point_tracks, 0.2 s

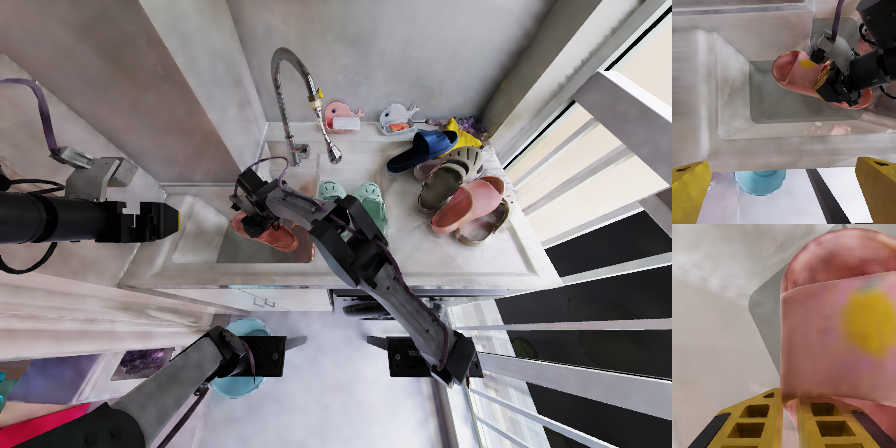R -273 23 624, -60 45 66, 42 -52 74, 7. L -356 -6 357, 1 0 100, 100 1 -1, 94. Camera 556, 0 -49 -87
0: (266.0, 213.3, 0.544)
1: (250.0, 233.4, 0.614)
2: (256.2, 228.9, 0.634)
10: (50.5, 219.3, 0.237)
11: (177.2, 220.8, 0.356)
12: (117.7, 220.5, 0.358)

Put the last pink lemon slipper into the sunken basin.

0: (272.5, 227.2, 0.621)
1: (257.2, 244.1, 0.688)
2: (261.0, 240.8, 0.704)
10: (50.4, 219.4, 0.237)
11: (177.2, 220.8, 0.356)
12: (117.7, 220.4, 0.358)
